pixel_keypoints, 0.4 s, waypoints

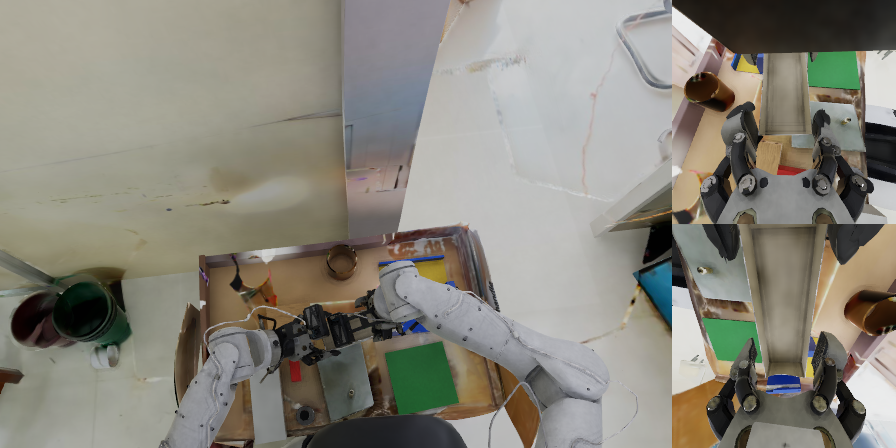R 80 226 1148, -21 42 89, -30 -89 35, 81. L -12 254 1136, 81 -4 58, 30 89 -35, 72. Camera 1280, 0 -38 -93

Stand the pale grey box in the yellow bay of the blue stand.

R549625500541674502527617499 L450680499501692500489639498
